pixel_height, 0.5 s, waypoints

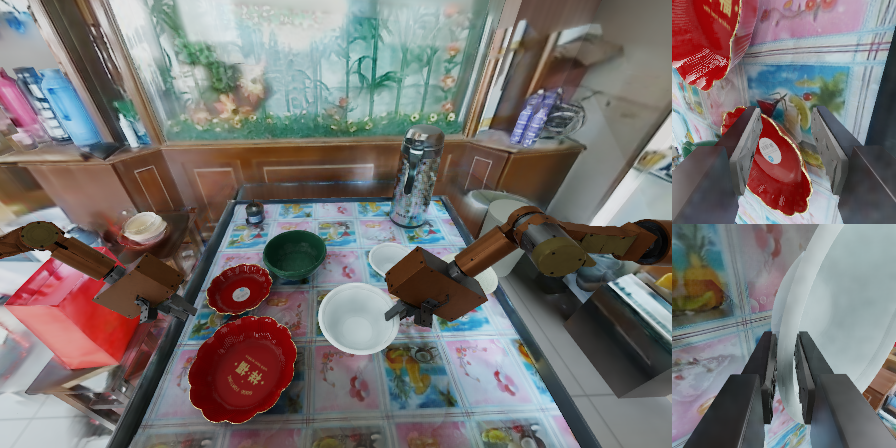R 114 469 301, -57 82 -1, -82 -57 0, 8. L -332 526 344, 59 81 0, -81 59 -1, 27. Base. Camera 597, 0 62 78, 100 0 0

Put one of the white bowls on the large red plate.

R327330129499499500498 L192280064499499495499 B500500500
